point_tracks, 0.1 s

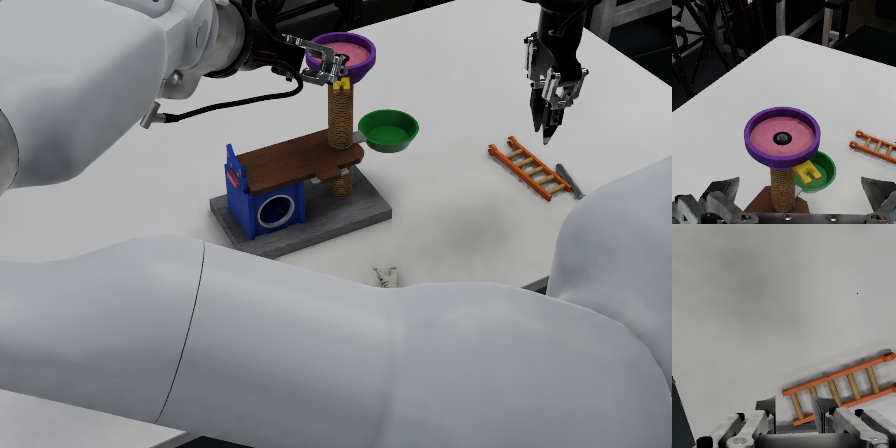R 248 -113 1177, 0 75 67, -24 -65 72, 25. L -31 -168 1002, 40 -4 92, 88 32 -36, 87. Camera 807, 0 -75 -66
0: (557.7, 43.0, 1.097)
1: (550.1, 140.7, 1.160)
2: (535.3, 119.1, 1.193)
10: (250.0, 45.5, 0.892)
11: (352.3, 73.7, 0.982)
12: (261.5, 47.0, 1.021)

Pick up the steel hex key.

0: (568.9, 70.6, 1.110)
1: (579.8, 161.5, 1.176)
2: (563.6, 139.7, 1.209)
10: (249.7, 45.3, 0.892)
11: (352.1, 73.6, 0.982)
12: (261.0, 46.8, 1.022)
